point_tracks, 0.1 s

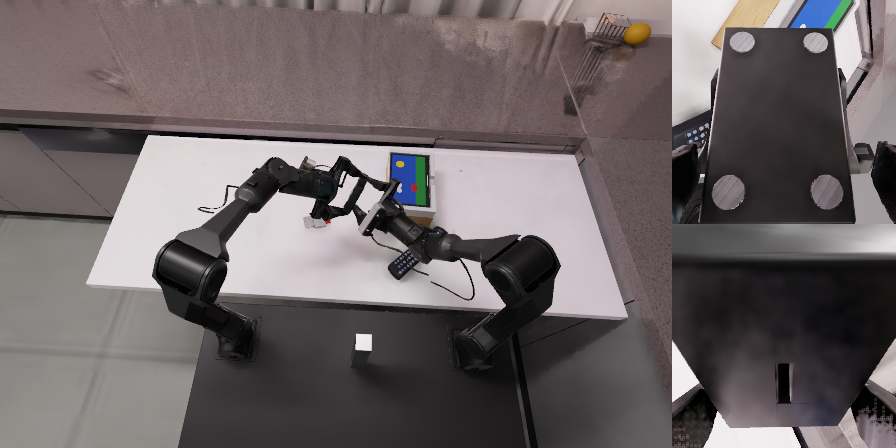R 59 -82 908, -67 -59 44, 44 -80 -40, 76. L 38 -73 857, 77 11 63, 45 -79 -41, 99. Camera 947, 0 -48 -88
0: (394.5, 219.7, 0.855)
1: (350.6, 207.3, 0.928)
2: (368.4, 175.7, 0.889)
10: (311.5, 184.6, 0.781)
11: (364.2, 172.6, 0.832)
12: (340.7, 213.7, 0.881)

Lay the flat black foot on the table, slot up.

0: (394.3, 219.3, 0.854)
1: (353.8, 200.0, 0.916)
2: (364.4, 181.8, 0.894)
10: (302.9, 183.5, 0.768)
11: (356.7, 170.8, 0.820)
12: (333.4, 213.0, 0.869)
